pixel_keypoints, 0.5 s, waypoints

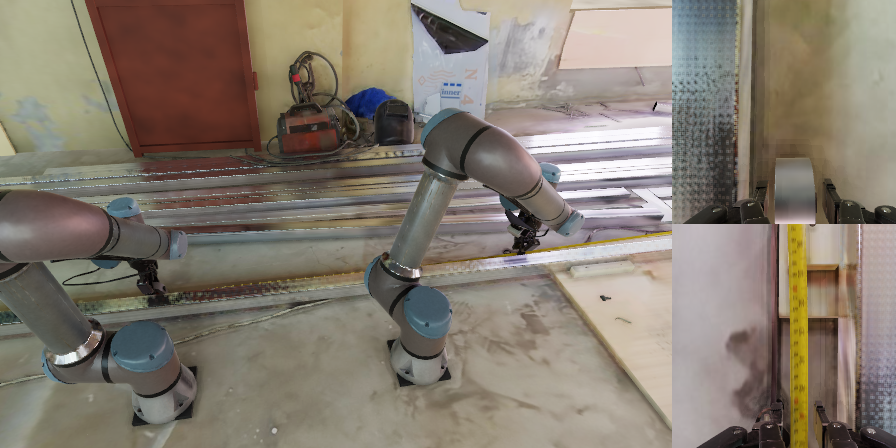R 620 87 1418, 0 78 63, 15 62 -77, 28. L -562 198 1292, 0 78 62, -16 -61 77, 46. Camera 1003, 0 -78 -62

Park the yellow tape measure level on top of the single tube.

R691500503678535500684546506 L308556502322585505318611499
